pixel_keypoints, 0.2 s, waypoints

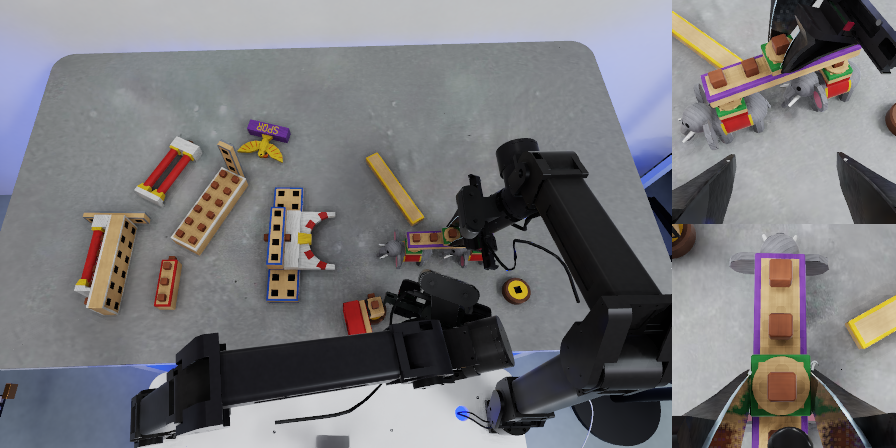R 215 22 789, -45 38 81, -2 -91 41, 31. L 175 111 705, 26 -35 90, 94 31 -15, 61. Camera 847, 0 -41 -91

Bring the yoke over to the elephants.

R665479502616526510615510494 L602663500631613499580587500
